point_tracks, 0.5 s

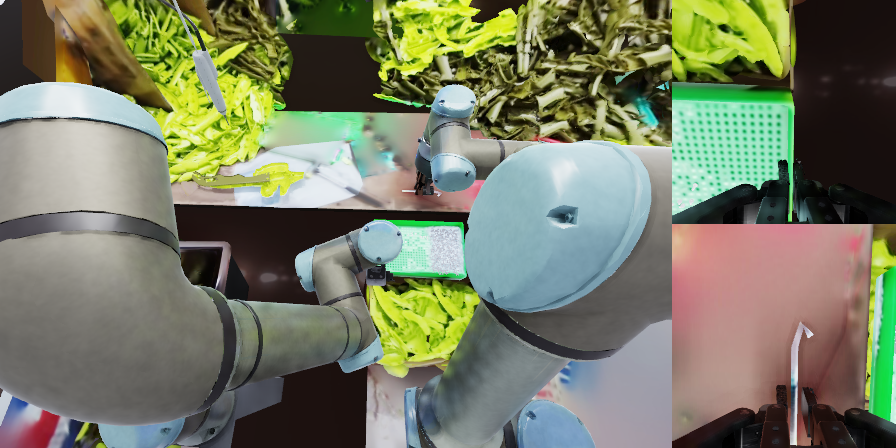R 232 -97 873, 2 44 90, -4 90 -44, 15. L 102 62 838, 8 10 99, -100 -1 9, 5. Camera 763, -3 -44 -90
0: (429.9, 162.7, 0.765)
1: (418.9, 183.8, 0.881)
2: (419.8, 194.5, 0.866)
10: (376.2, 245.5, 0.719)
11: (369.6, 247.0, 0.839)
12: (378.9, 247.2, 0.837)

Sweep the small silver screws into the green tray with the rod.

0: (429.8, 162.7, 0.765)
1: (418.6, 182.1, 0.883)
2: (419.8, 196.4, 0.863)
10: (378.1, 240.0, 0.690)
11: (372.0, 242.3, 0.810)
12: (379.8, 242.4, 0.808)
